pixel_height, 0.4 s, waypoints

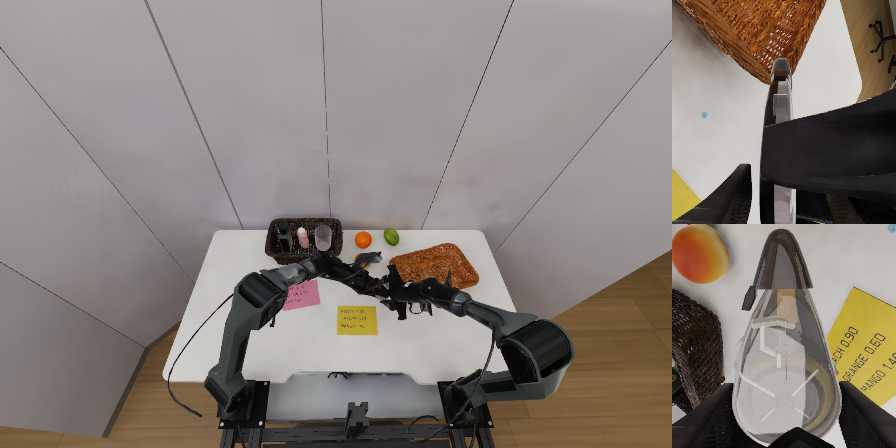R 141 828 405, -48 78 39, 18 53 -83, 55. L 136 829 399, 80 58 -16, 48 -78 -40, 42. Camera 972, -1 77 64, 100 1 0

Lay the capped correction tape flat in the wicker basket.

R383291144500500500460 L368286173501500501501
